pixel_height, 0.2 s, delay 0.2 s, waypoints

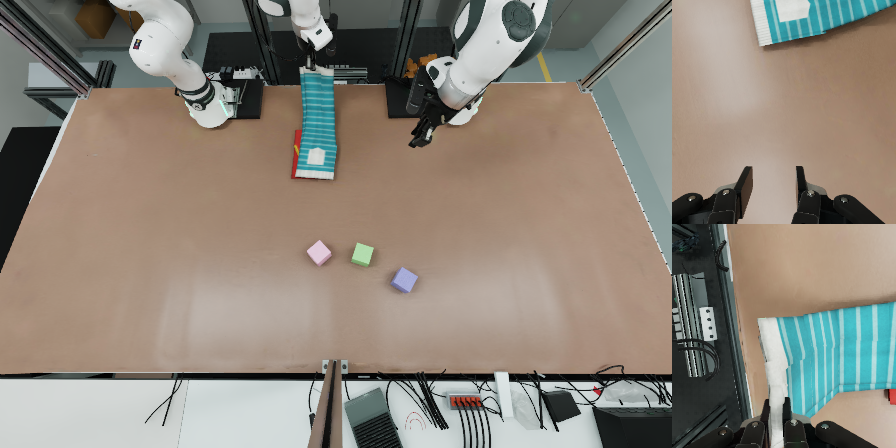R -100 726 886, 0 97 25, -7 25 -97, 12. L 223 645 493, -23 97 7, 29 0 96, 40. Camera 937, -1 94 33, 100 2 0

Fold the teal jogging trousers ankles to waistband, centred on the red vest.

R305076277554500495489 L415138292500500499501
